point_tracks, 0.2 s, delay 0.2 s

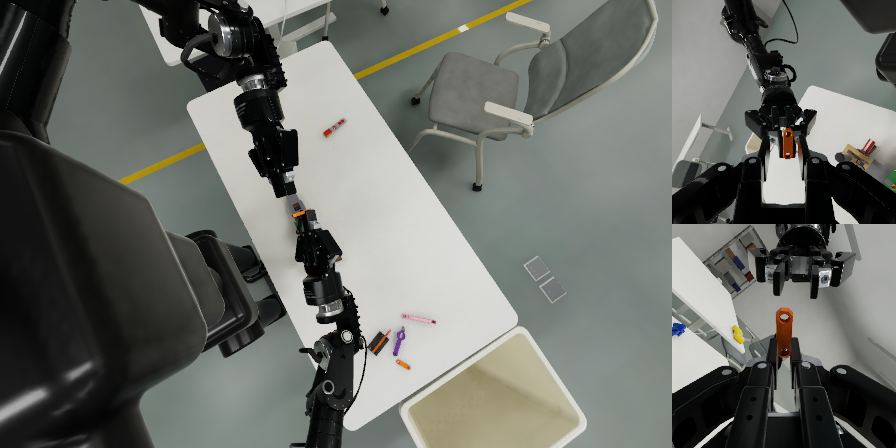R -52 -13 517, -20 -98 3, 60 -15 -79, 12. L -92 -62 481, 27 95 17, -65 5 76, 30. Camera 846, 0 -23 -97
0: (321.6, 278.2, 0.514)
1: (304.8, 218.4, 0.530)
2: (313.5, 215.6, 0.505)
10: (263.4, 121.9, 0.461)
11: (277.9, 191.4, 0.500)
12: (291.8, 187.4, 0.462)

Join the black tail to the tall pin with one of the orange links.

0: (314.3, 274.5, 0.518)
1: (302.4, 213.4, 0.518)
2: (308.3, 212.7, 0.503)
10: (263.5, 121.8, 0.460)
11: (278.1, 191.3, 0.500)
12: (291.7, 187.4, 0.463)
